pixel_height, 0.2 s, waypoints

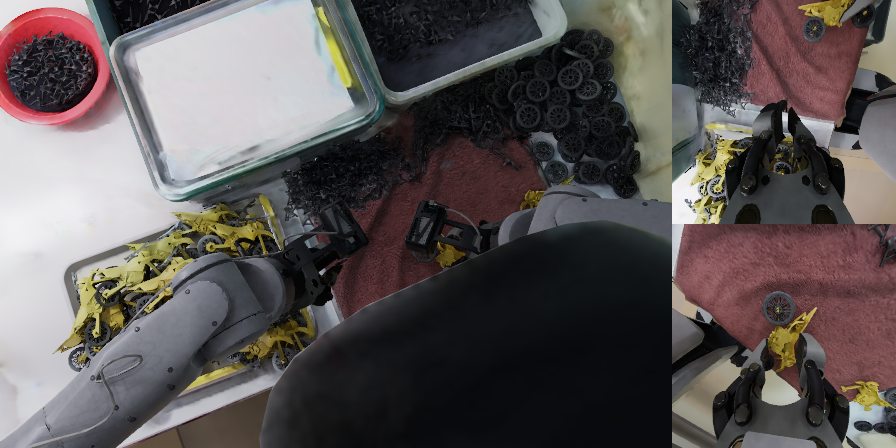R 182 900 84, -34 94 -2, 38 16 91, 38. L -5 848 67, 50 83 25, 53 -7 -84, 1. Camera 944, 0 99 15, 100 0 0

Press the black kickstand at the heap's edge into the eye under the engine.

R440262046500508502494 L332267096500500500499
